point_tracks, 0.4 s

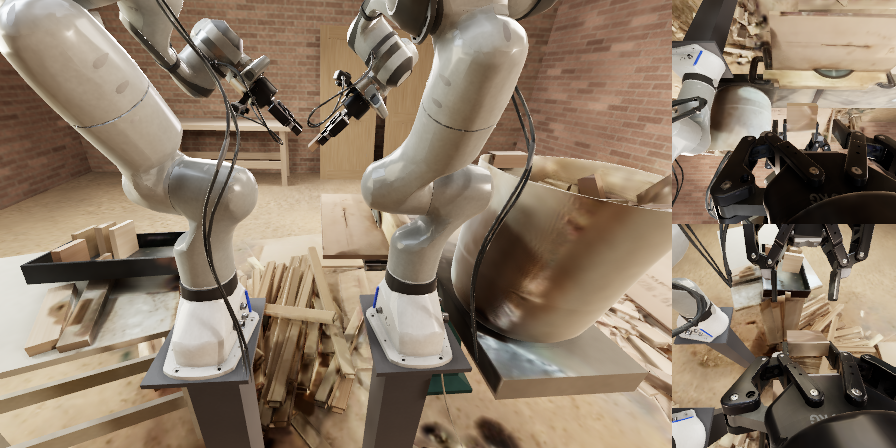R -44 -257 876, -72 64 26, -7 -45 89, 52. L -109 -278 857, 69 63 37, -7 -45 89, 74. Camera 533, 3 -89 -45
0: (350.6, 110.1, 0.845)
1: (322.0, 141.8, 0.844)
2: (321.3, 137.4, 0.908)
10: (268.1, 98.9, 0.813)
11: (299.9, 128.2, 0.899)
12: (298.6, 133.2, 0.815)

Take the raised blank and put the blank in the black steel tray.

0: (350.5, 110.0, 0.845)
1: (321.6, 140.3, 0.862)
2: (321.3, 138.4, 0.890)
10: (275.0, 104.7, 0.823)
11: (305.6, 133.4, 0.910)
12: (304.9, 138.9, 0.826)
